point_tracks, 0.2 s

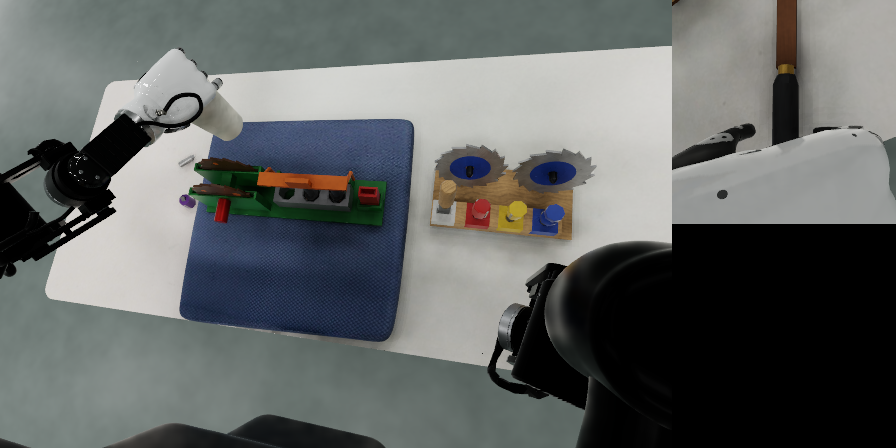R 357 191 614, 21 -14 97, 83 56 -10, 46, tips -36 110 224, -29 173 204, -40 120 159, -60 125 150, -80 130 142. L -224 -198 643, 4 -10 99, 64 -76 -10, 68, tips 35 99 227, 28 184 205, 41 123 159, 61 128 151, 82 135 145. Camera 745, -20 -25 -95
0: (597.5, 388.5, 0.498)
1: (545.9, 334.0, 0.617)
2: (583.5, 359.0, 0.610)
3: (-0.036, 0.110, 0.224)
4: (-0.029, 0.173, 0.204)
5: (-0.040, 0.120, 0.159)
6: (-0.060, 0.125, 0.150)
7: (-0.080, 0.130, 0.142)
10: (164.6, 85.0, 0.524)
11: (215.6, 81.9, 0.638)
12: (183.0, 124.3, 0.647)
13: (0.035, 0.099, 0.227)
14: (0.028, 0.184, 0.205)
15: (0.041, 0.123, 0.159)
16: (0.061, 0.128, 0.151)
17: (0.082, 0.135, 0.145)

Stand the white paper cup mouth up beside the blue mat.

0: (597.5, 388.6, 0.498)
1: (546.6, 334.5, 0.617)
2: (582.8, 358.5, 0.611)
10: (171.1, 86.5, 0.537)
11: (217.3, 82.6, 0.652)
12: (185.5, 123.4, 0.660)
